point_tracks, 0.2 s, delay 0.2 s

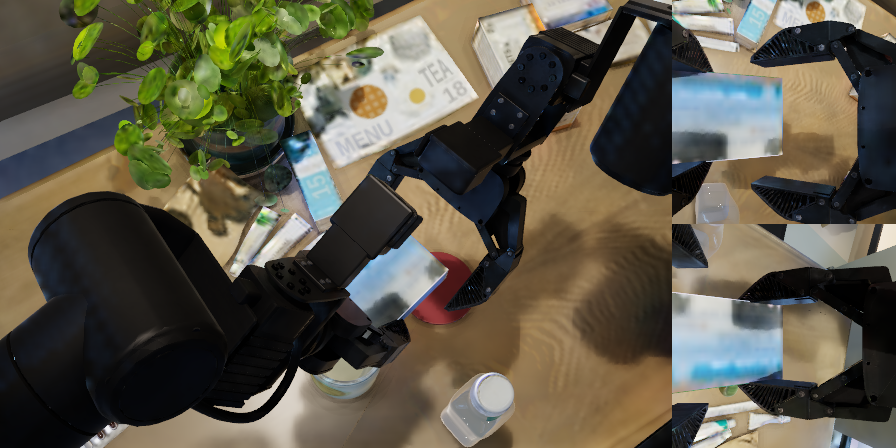R 55 48 741, -45 71 53, -71 -65 27, 108. L 27 72 728, 36 1 93, 70 66 -27, 74. Camera 882, 0 -38 -92
0: (461.0, 180.3, 0.677)
1: (443.3, 319.5, 0.724)
2: (345.4, 230.1, 0.758)
10: (316.1, 314.3, 0.616)
11: (400.8, 335.9, 0.716)
12: (329.9, 267.4, 0.741)

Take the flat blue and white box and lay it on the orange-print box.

0: (459.5, 178.7, 0.677)
1: (439.3, 315.9, 0.724)
2: (346.3, 231.0, 0.756)
10: (315.1, 314.1, 0.616)
11: (396.6, 333.3, 0.717)
12: (331.0, 269.5, 0.740)
